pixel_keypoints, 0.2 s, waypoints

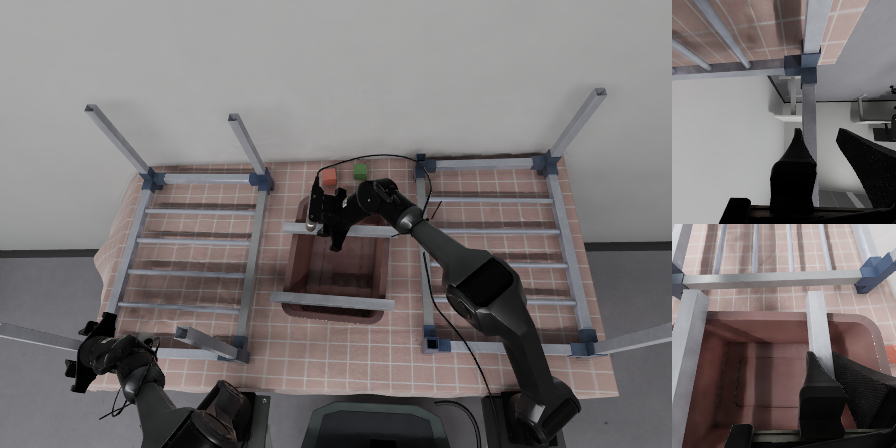R -31 10 925, -50 31 81, 8 -91 40, 20. L -511 248 790, -80 10 60, -19 90 -40, 49. Camera 941, -9 -42 -90

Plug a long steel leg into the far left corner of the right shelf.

R514480496487511501488499493 L273693500238714499255657502
